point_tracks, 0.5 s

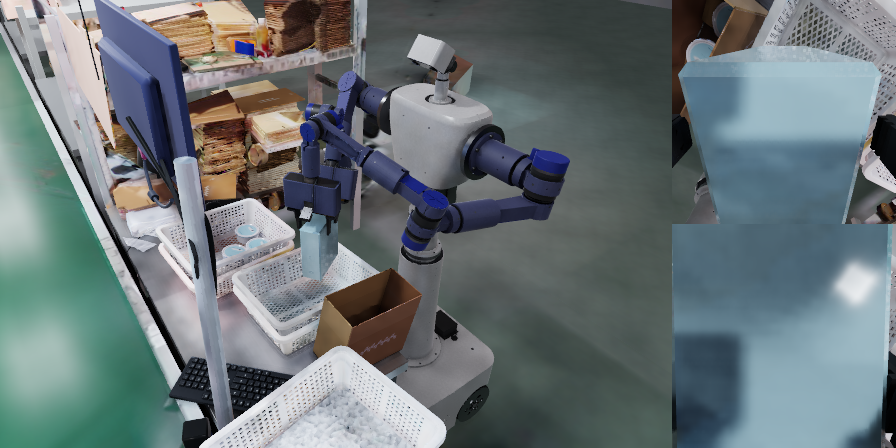R -32 -22 1439, -13 96 24, -94 -20 29, 60. L -61 8 1370, 1 82 57, -93 -20 30, 80. Camera 1188, 0 -83 -56
0: (330.5, 175.3, 1.410)
1: (338.0, 219.1, 1.427)
2: (312.2, 213.6, 1.450)
10: (312.1, 189.3, 1.302)
11: (297.1, 223.3, 1.385)
12: (330.6, 230.7, 1.355)

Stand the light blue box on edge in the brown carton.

0: (330.4, 175.3, 1.410)
1: (331.3, 217.6, 1.433)
2: (318.8, 215.0, 1.444)
10: (312.4, 193.9, 1.309)
11: (307.7, 229.5, 1.384)
12: (320.6, 232.4, 1.372)
